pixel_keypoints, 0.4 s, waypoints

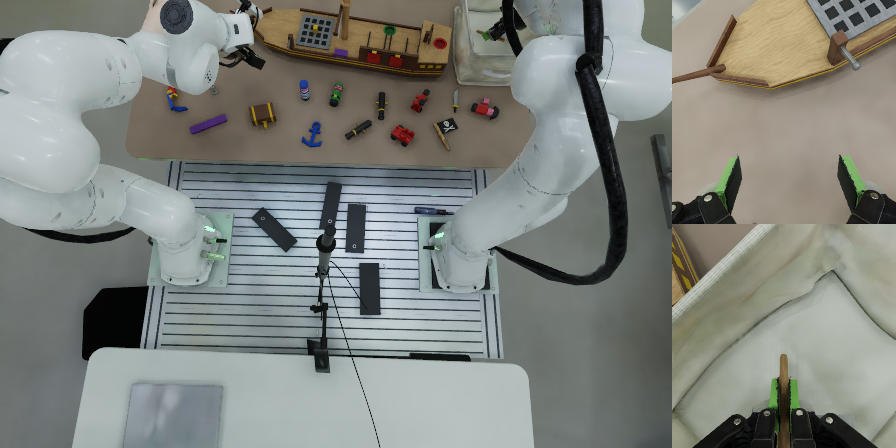R 455 -568 1114, -31 -8 95, 69 -70 16, 10. L -244 -478 1040, 19 -25 95, 80 60 0, 87. Camera 1003, 1 -25 -97

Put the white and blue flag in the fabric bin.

R678200526646229524650222523
